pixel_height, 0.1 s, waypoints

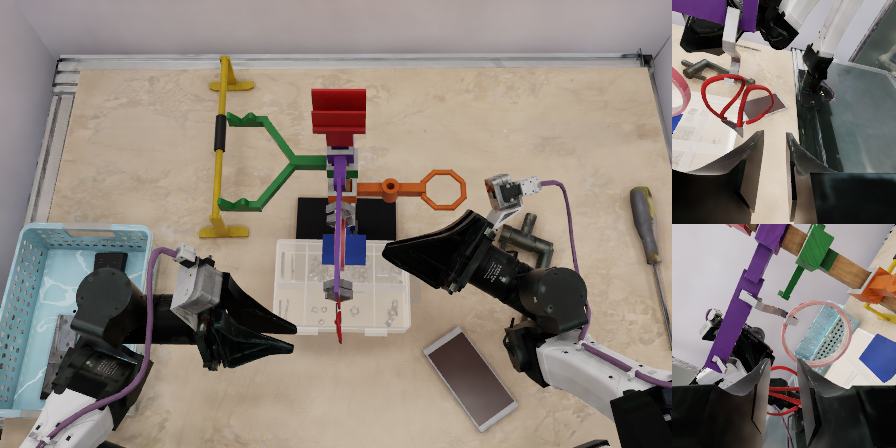R 65 727 283, -86 -24 45, 2 87 50, 26. L -76 729 175, 100 0 -1, -1 -24 -97, 19. Camera 983, -2 92 40, 100 2 0

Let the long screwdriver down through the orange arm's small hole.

R398248256500500500501 L273341247499503501501
